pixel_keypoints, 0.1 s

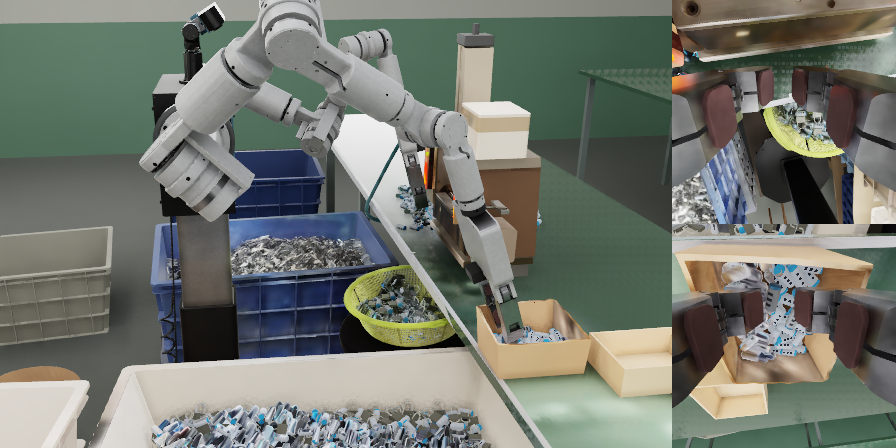R 343 212 1477, 32 84 44, -14 -42 90, 37. L 233 -52 2007, 25 95 19, -6 21 -98, 31. Camera 769, 0 -94 -34

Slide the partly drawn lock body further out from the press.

R657578497674660499665639495 L575408500585475498584469502
